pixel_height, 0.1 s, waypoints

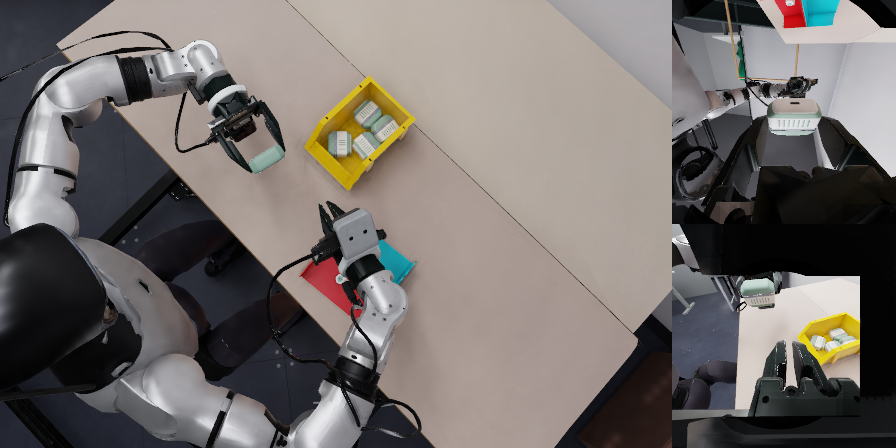R -17 669 134, -47 33 82, 88 12 46, 8. L -108 646 209, 56 7 -83, 83 3 56, 53. Camera 838, -1 99 17, 100 1 0

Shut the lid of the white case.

R329210171502500500499 L264155191500500501459
